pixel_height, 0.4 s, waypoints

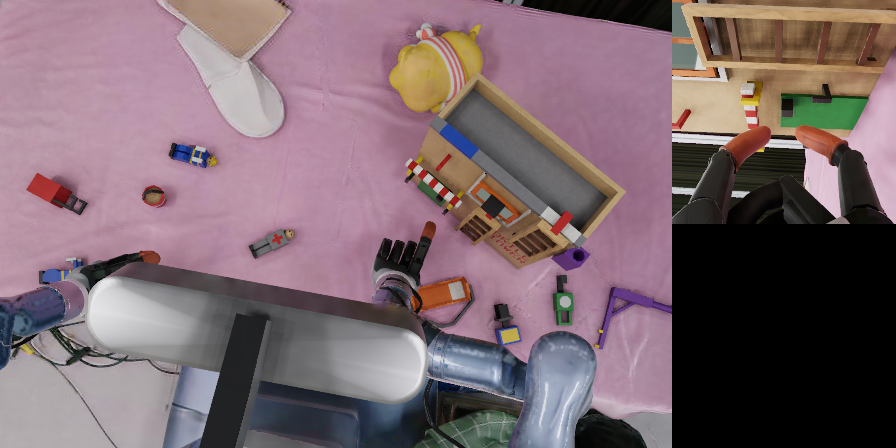R 157 1009 185, 37 -2 93, 4 100 0, 21, tips 28 105 113, 23 122 138, 4 69 73, -14 77 67, -32 79 67. L -300 996 131, 87 25 43, -35 92 17, 61, tips -17 83 130, -3 136 152, 7 71 81, 25 77 72, 45 80 77. Camera 1111, 0 98 18, 100 0 0

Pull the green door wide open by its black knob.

R432213096509510501506t500500499i500499500l500500500 L072243087526501545507t500501499i500500500r500500500
